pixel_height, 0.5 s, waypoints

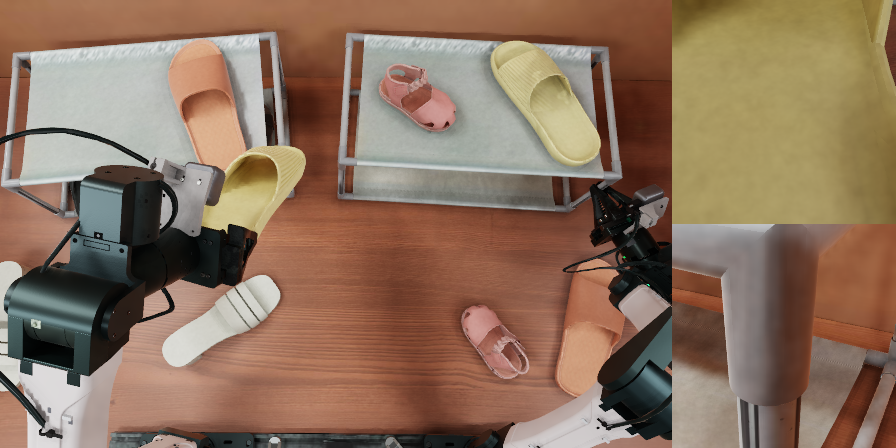R 480 843 308, -36 13 92, 93 1 36, 12. L -145 593 161, 32 83 47, 94 -20 -28, 80. Camera 969, 0 96 28, 100 0 0

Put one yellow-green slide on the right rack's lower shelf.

R599190126500500500488 L324279283484499515484
